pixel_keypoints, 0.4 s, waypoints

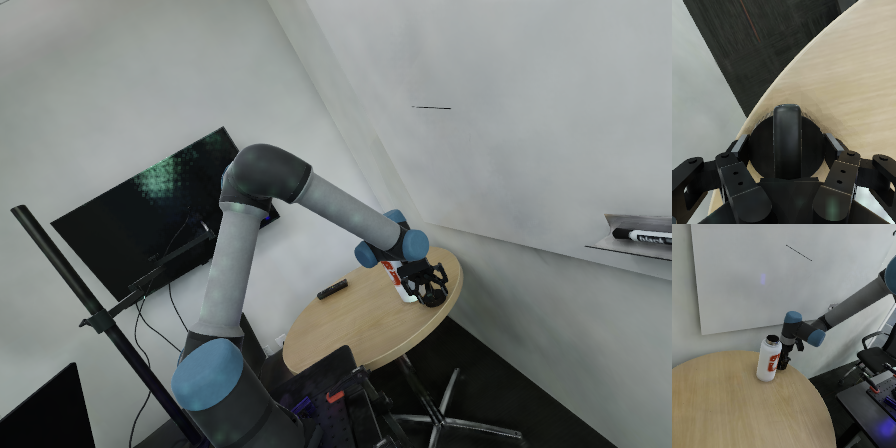R 306 227 1016, 50 85 18, -84 43 33, 65. Camera 546, -50 -85 -18

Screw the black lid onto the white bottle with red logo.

R572533474597578481583586469
